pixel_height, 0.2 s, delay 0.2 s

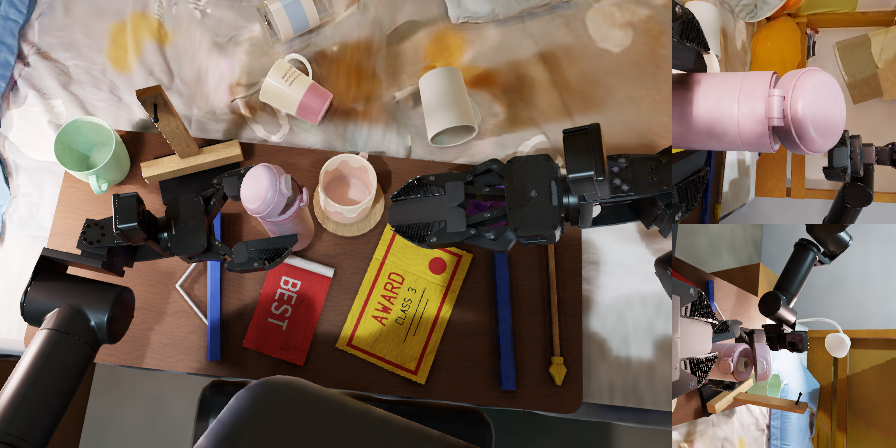R 71 588 166, -93 37 0, 0 0 100, 0. L -60 726 210, 98 -2 18, 18 0 -98, 65. Camera 925, 0 97 26, 100 0 0

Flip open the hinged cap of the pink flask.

R371194308498498516500 L283203182499500507459
